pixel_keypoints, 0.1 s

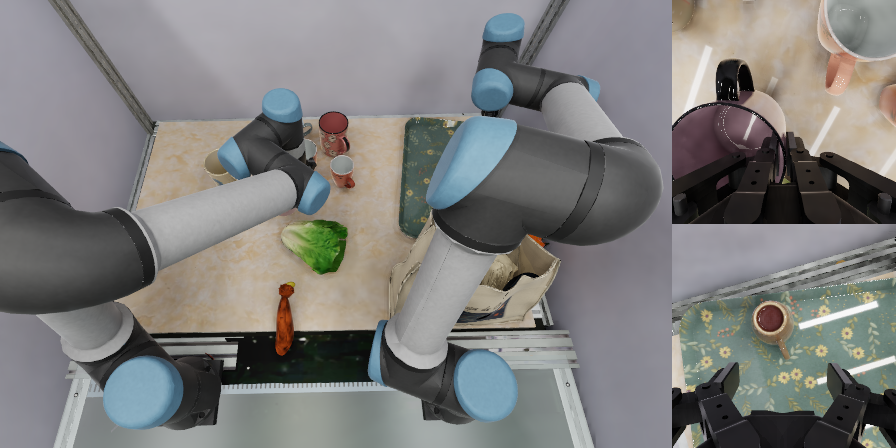R 411 -258 941, 24 48 84, -27 87 -42, 74. L -111 -104 931, -2 45 89, 89 -39 22, 6. Camera 909, -1 -44 -90

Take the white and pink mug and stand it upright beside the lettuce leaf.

R659312515654343515651385511 L451408521458445517453449519
